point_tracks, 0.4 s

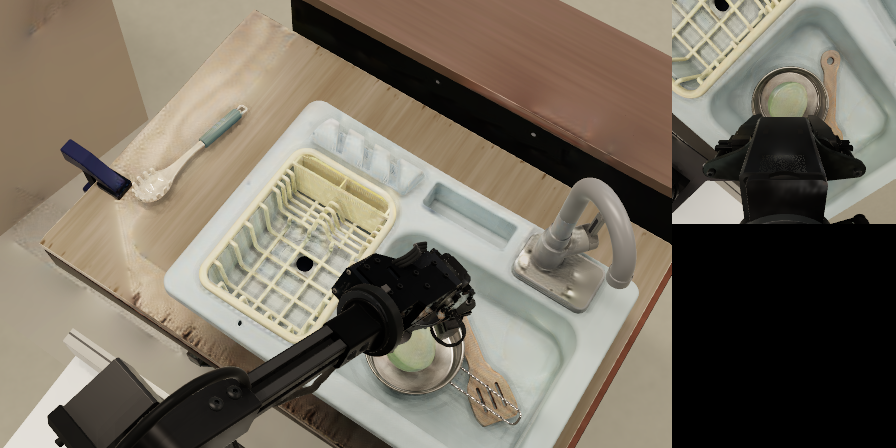R 70 98 783, -1 35 94, 97 -23 10, 43. Camera 868, 0 -43 -90
0: (426.8, 295.6, 0.671)
1: (379.2, 339.7, 0.780)
2: (445.5, 322.9, 0.786)

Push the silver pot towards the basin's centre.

0: (512.4, 285.8, 0.705)
1: (473.0, 325.4, 0.816)
2: (499.0, 317.0, 0.819)
